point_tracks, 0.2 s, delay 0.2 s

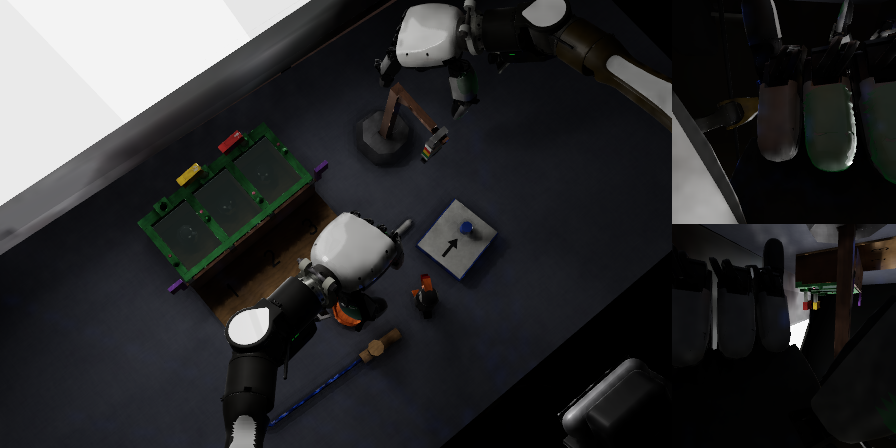R 129 -197 1231, -24 74 63, 89 43 -16, 95, tips 25 134 70, 27 12 78, 19 75 5, 35 73 -7, 50 72 -24. L 71 80 1123, 79 37 50, 38 -92 8, 42, tips 38 -112 66, 38 -44 70, 19 -76 8, 34 -74 -5, 46 -74 -24. Camera 1218, 0 -22 -97
0: (448.1, 21.6, 1.156)
1: (387.7, 77.6, 1.241)
2: (456.8, 108.5, 1.222)
3: (0.025, 0.134, 0.070)
4: (0.027, 0.012, 0.078)
5: (0.019, 0.075, 0.005)
6: (0.035, 0.073, -0.007)
7: (0.050, 0.072, -0.024)
10: (318.1, 251.7, 1.064)
11: (396.2, 261.4, 1.126)
12: (379.2, 303.4, 1.121)
13: (0.038, -0.112, 0.066)
14: (0.038, -0.044, 0.070)
15: (0.019, -0.076, 0.008)
16: (0.034, -0.074, -0.005)
17: (0.046, -0.074, -0.024)

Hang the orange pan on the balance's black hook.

0: (448.2, 21.6, 1.156)
1: (387.7, 77.6, 1.241)
2: (456.9, 108.5, 1.222)
10: (297.4, 268.2, 1.074)
11: (382.0, 272.4, 1.124)
12: (367.2, 319.7, 1.115)
14: (0.038, -0.045, 0.070)
